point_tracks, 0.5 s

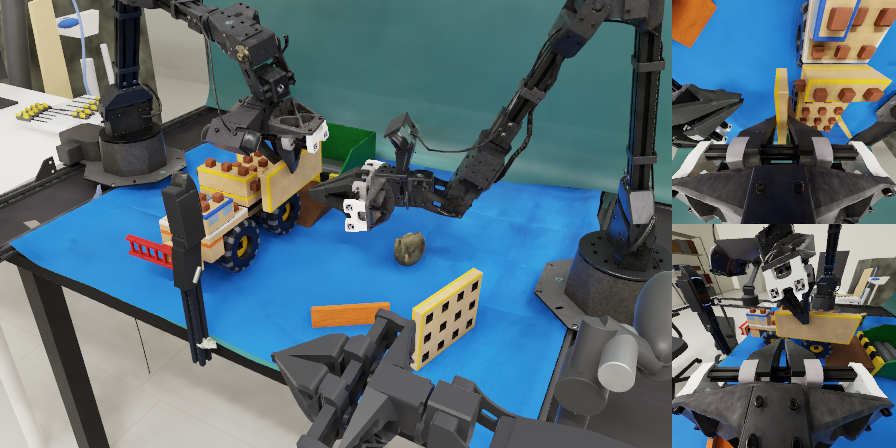R -28 -49 875, -97 -7 25, 25 -49 84, 0. L -78 -92 916, 12 69 71, -88 -26 40, 15. Camera 546, 0 -86 -51
0: (396.2, 196.5, 0.845)
1: (315.5, 194.5, 0.867)
2: (319.2, 188.6, 0.883)
10: (271.8, 101.5, 0.831)
11: (277.2, 163.2, 0.923)
12: (296.1, 168.1, 0.909)

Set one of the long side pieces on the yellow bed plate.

0: (399.5, 210.3, 0.850)
1: (319.2, 208.8, 0.872)
2: (322.7, 202.6, 0.889)
10: (268.4, 111.0, 0.835)
11: (278.9, 173.2, 0.923)
12: (289.5, 175.9, 0.915)
